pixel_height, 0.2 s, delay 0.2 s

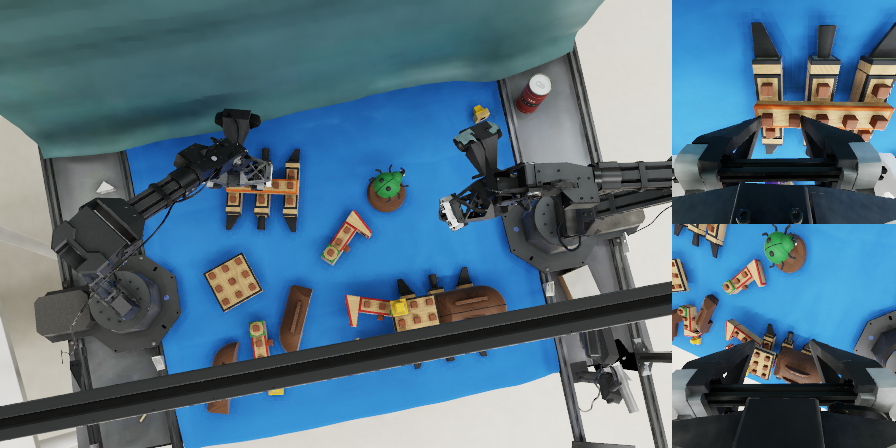R 225 1130 263, -32 95 0, 87 29 40, 66. L -219 1337 375, -6 100 0, 100 6 -4, 45. Camera 1399, 0 98 21, 100 0 0

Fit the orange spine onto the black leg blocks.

R461211265500500498501 L240182065501500499515
